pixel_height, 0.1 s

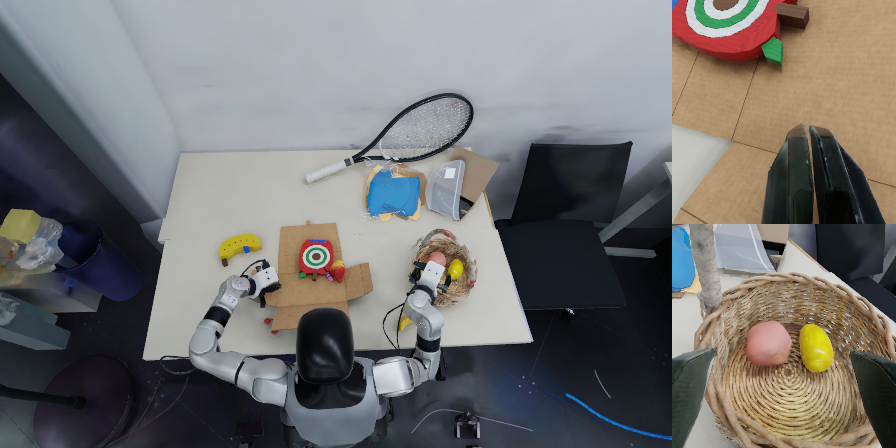R 283 1016 436, 49 38 78, 86 -5 -51, 73. L -189 1107 421, 63 71 30, 35 9 -93, 1. Camera 1174, -1 86 50, 100 1 0

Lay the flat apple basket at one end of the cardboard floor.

R435270157500500500501 L285286079503481491514
